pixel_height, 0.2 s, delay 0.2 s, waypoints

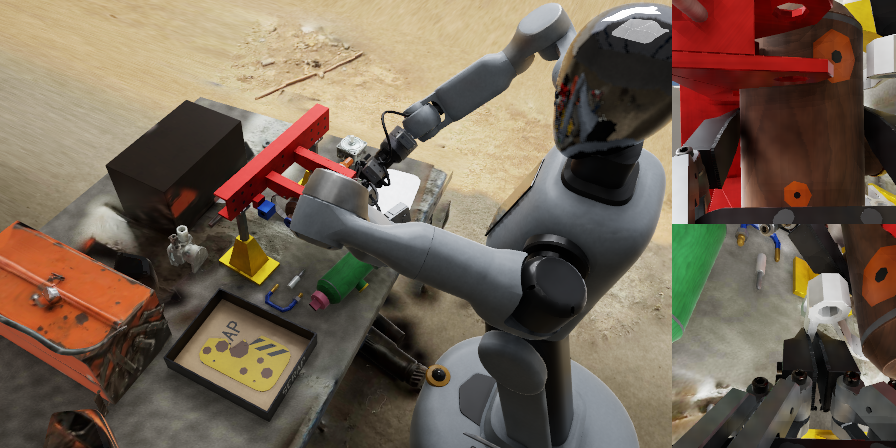R 19 1044 990, -71 53 -47, -71 -53 47, 5. L -23 983 981, -51 24 82, 22 96 -14, 76. Camera 1189, 1 75 66, 100 -1 0

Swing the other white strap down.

R329202125521500532495 L324188206501500500459
